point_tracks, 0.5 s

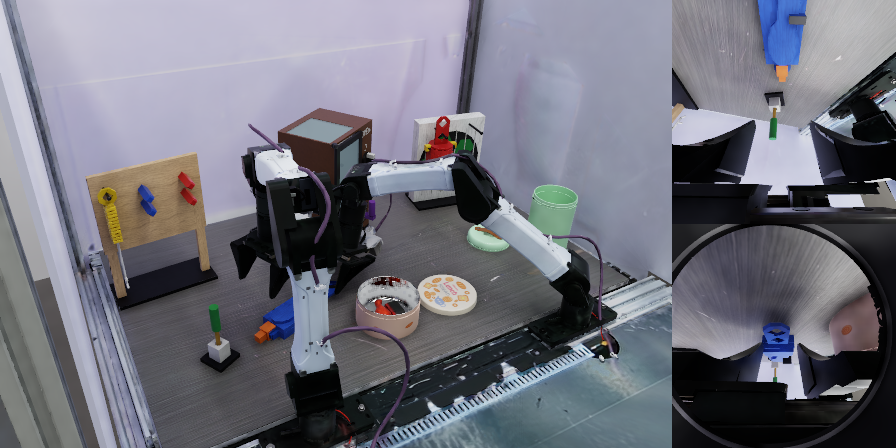R -16 134 1339, -19 93 30, 75 34 -57, 58. L -149 111 1158, -3 87 50, 75 35 -56, 83. Camera 853, 0 -85 -52
0: (338.8, 233.9, 1.302)
1: (316.2, 276.5, 1.360)
2: (341.8, 290.0, 1.317)
10: (257.8, 227.9, 1.099)
11: (278.4, 291.7, 1.129)
12: (242.7, 270.6, 1.187)

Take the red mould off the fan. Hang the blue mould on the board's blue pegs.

0: (362.8, 200.0, 1.252)
1: (339.6, 230.2, 1.349)
2: (367.1, 248.1, 1.321)
10: (257.8, 227.9, 1.099)
11: (278.5, 291.8, 1.129)
12: (242.6, 270.6, 1.187)
